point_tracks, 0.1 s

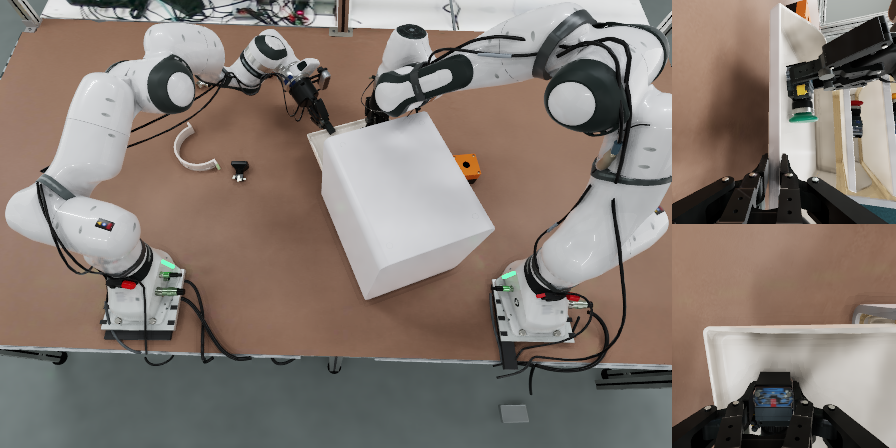R 108 -277 1188, -17 46 87, 35 86 -38, 39. L -18 -289 1204, 56 83 -1, 16 -12 -98, 15. Camera 1066, 1 -41 -91
0: (382.2, 105.1, 1.084)
1: (367.7, 126.2, 1.200)
2: (375.2, 141.0, 1.177)
10: (308.5, 99.1, 1.206)
11: (331.2, 128.8, 1.187)
12: (329.5, 132.9, 1.222)

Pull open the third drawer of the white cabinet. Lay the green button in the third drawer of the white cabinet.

0: (382.2, 107.2, 1.090)
1: (370.0, 132.5, 1.198)
2: (372.5, 137.5, 1.191)
10: (308.4, 99.1, 1.206)
11: (330.7, 129.7, 1.194)
12: (329.7, 132.1, 1.214)
